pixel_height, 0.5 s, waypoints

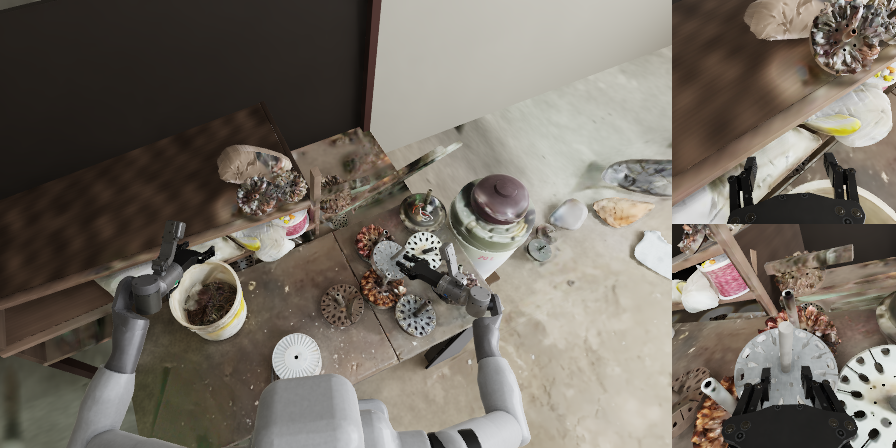R 203 1175 537, -74 24 62, 67 31 68, 33. L -403 1034 518, 16 60 79, 98 -2 -19, 72. Camera 1276, -1 87 50, 100 1 0

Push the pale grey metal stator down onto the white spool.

R394255093500500500501
